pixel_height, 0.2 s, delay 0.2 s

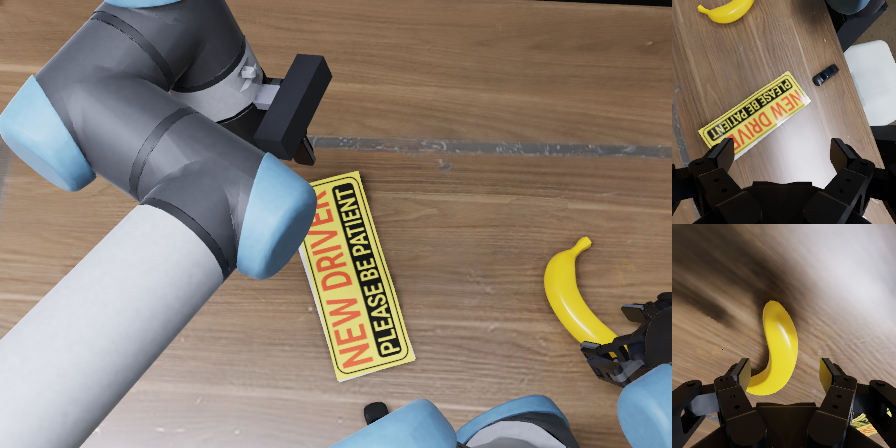R 326 954 259, -28 90 34, -77 0 -64, 62. L -48 744 340, 30 93 -20, -36 -8 -93, 85. Camera 1025, 0 92 38, 100 0 0

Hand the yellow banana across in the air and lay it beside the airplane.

R613332071500500500501 L335194274503530486500
